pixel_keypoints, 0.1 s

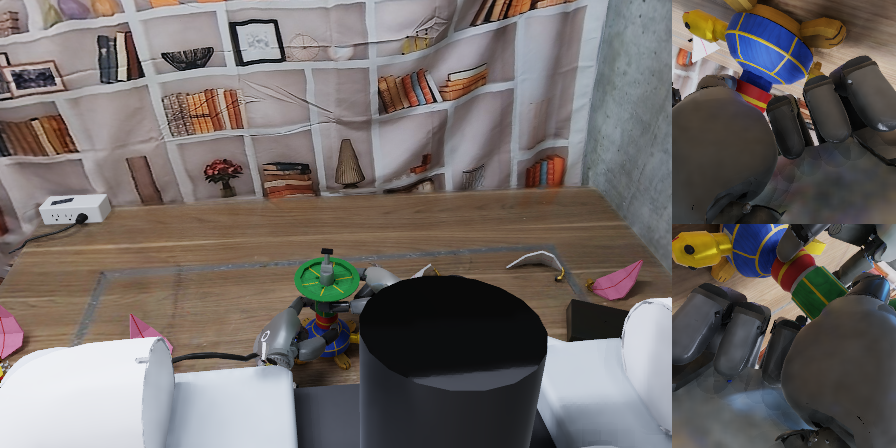R -14 137 985, -89 34 30, -18 34 -92, 64, tips -40 -136 230, -36 -209 230, -7 -148 128, 12 -151 122, 32 -151 116. L -19 180 1012, 65 8 75, -64 -47 61, 39, tips -43 145 232, -45 195 233, -12 147 136, 10 150 133, 29 151 125. Camera 813, 0 -81 -59

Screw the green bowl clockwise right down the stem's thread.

R556580499499595500491631495i500500500 L443651500487640488493650512t500500500i500499500r500500500
